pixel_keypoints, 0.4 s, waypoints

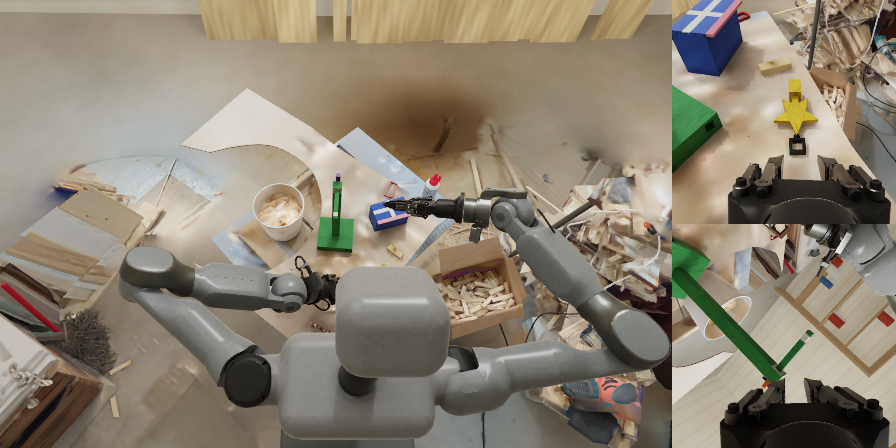R 140 -52 1089, -94 -9 34, -35 25 -90, 23. L 42 200 1320, 61 3 80, 48 78 -40, 39. Camera 1295, -1 -47 -88

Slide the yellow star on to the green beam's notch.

R598475499554467502550473495 L499596527526602525515576527
